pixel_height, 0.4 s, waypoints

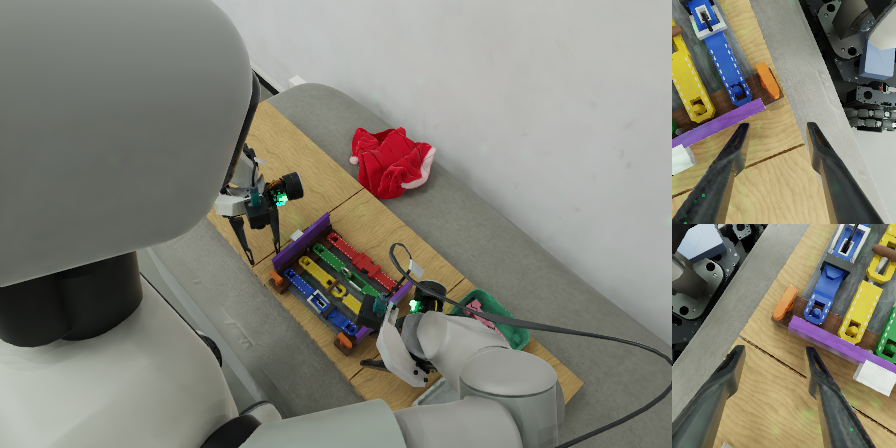R 46 664 228, -62 77 18, 32 4 95, 40. L -114 665 379, 19 77 -61, -94 -4 -35, 39. Camera 755, 0 84 55, 100 0 0

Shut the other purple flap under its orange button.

R357337087500499500501 L273263087500501500501
